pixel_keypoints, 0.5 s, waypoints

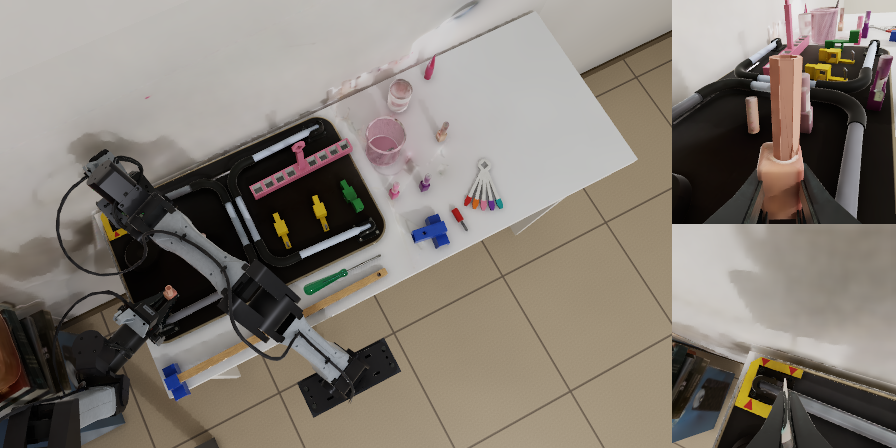R -446 -64 1146, -58 -21 79, 69 -65 33, 3. L -345 149 1166, 60 -70 39, 78 62 -7, 19. Camera 1249, 0 -26 -97

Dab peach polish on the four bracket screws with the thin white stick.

R303470515282458515289451514 L292675500340614500330600500
